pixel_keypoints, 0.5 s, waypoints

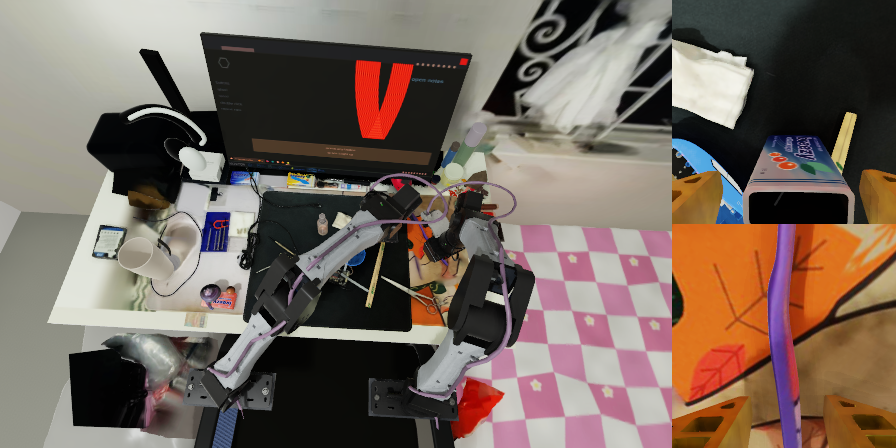R 290 73 946, -7 29 95, 89 -42 20, 35. L 100 18 898, -2 9 100, 100 2 1, 67. Camera 901, 2 -41 -91

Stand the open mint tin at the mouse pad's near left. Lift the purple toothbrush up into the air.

R617525513596542514602538507 L541507527545514522527512524
